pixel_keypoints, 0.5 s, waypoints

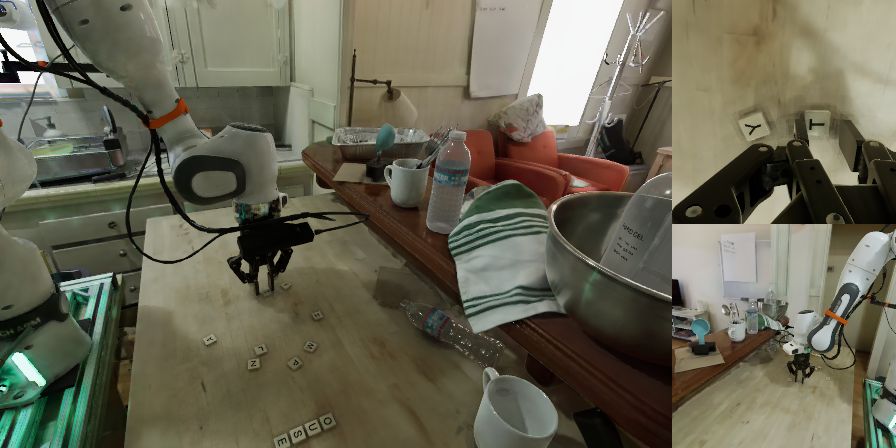R -159 138 725, -3 89 46, -87 21 -45, 30. Camera 477, 3 -89 -46

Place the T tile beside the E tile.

R425523503441587504417599500
